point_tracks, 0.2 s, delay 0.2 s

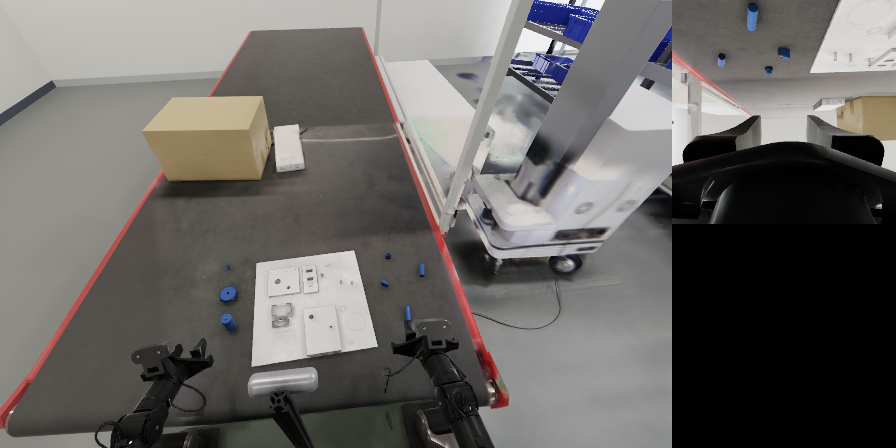R 209 268 778, -12 -27 95, -99 9 -10, 39. L -371 314 752, -4 -30 95, -97 22 3, 58. Camera 925, -2 -69 -72
0: (435.1, 357.7, 0.663)
1: (425.8, 324.3, 0.780)
2: (404.4, 327.0, 0.775)
10: (166.8, 385.6, 0.638)
11: (176.2, 350.3, 0.753)
12: (205.4, 343.9, 0.751)

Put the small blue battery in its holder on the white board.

0: (430.8, 330.4, 0.684)
1: (425.2, 312.0, 0.805)
2: (404.2, 312.8, 0.802)
10: (174.3, 356.1, 0.651)
11: (181.3, 337.7, 0.769)
12: (209.6, 327.0, 0.773)
